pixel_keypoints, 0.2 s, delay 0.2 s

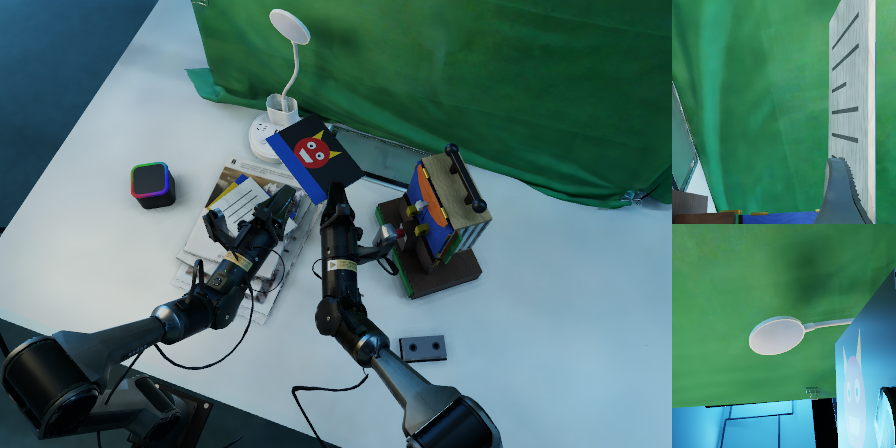R 2 -58 896, -3 -91 40, -13 40 91, 4. L -85 -42 880, 49 -77 40, 11 -40 -91, 35. Camera 1020, 0 -42 -91

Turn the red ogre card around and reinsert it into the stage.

R503547499502446501500453496 L417535505457439502455463507
